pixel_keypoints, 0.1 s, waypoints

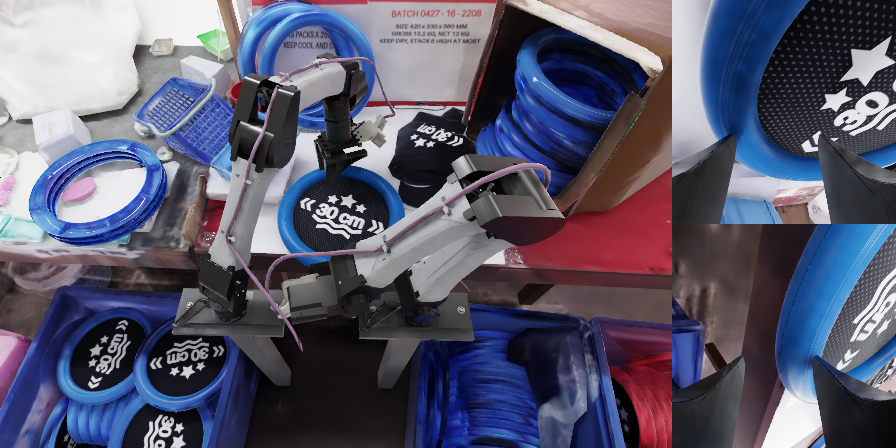R 31 109 794, -14 -3 99, -20 -98 -6, 49. L -20 -128 920, 8 71 70, 30 65 -70, 59. Camera 762, -3 -53 -84

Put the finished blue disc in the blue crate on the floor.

R529581472522593477514540476 L486355497496432499487409494
